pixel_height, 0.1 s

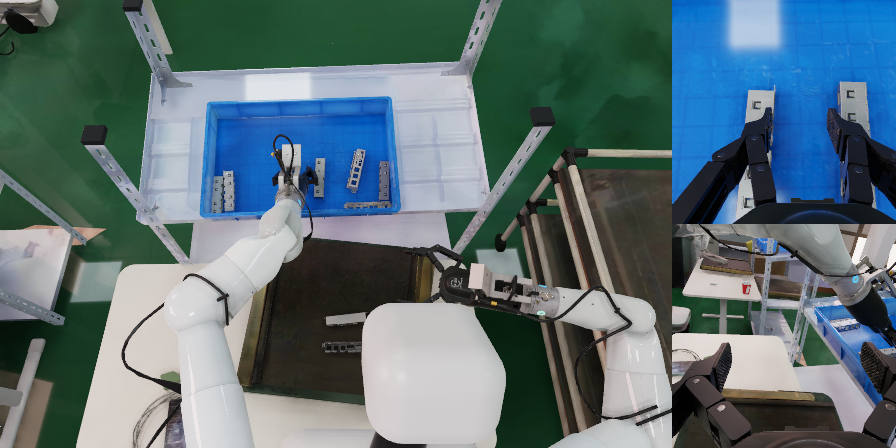R 125 824 332, -97 9 23, 21 -18 96, 99. L -112 984 721, 0 58 81, 100 0 0, 45. Camera 1363, -1 88 48, 100 1 0

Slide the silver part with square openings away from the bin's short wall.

L285171381499497502501
